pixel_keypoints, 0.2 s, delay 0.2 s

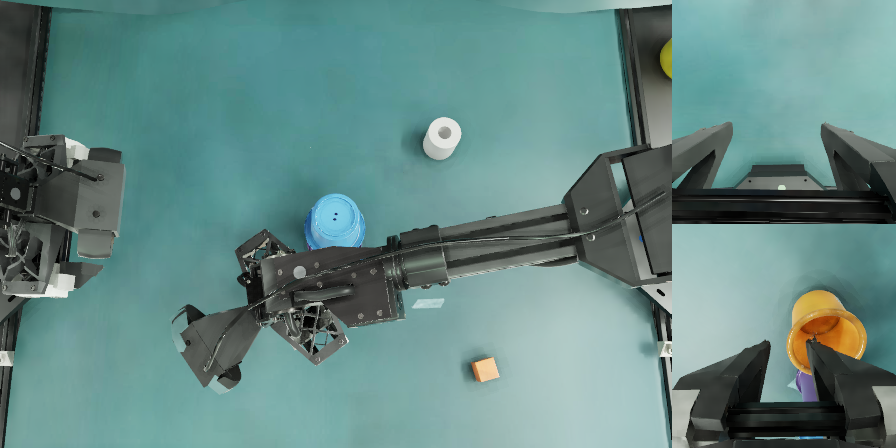R -48 94 715, -1 21 98, -59 -79 16, 26. L -254 9 633, 24 21 95, -2 98 -21, 65. Camera 790, 0 -21 -98

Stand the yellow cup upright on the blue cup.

R453600504465624506455605500 L178473500258576499267452501
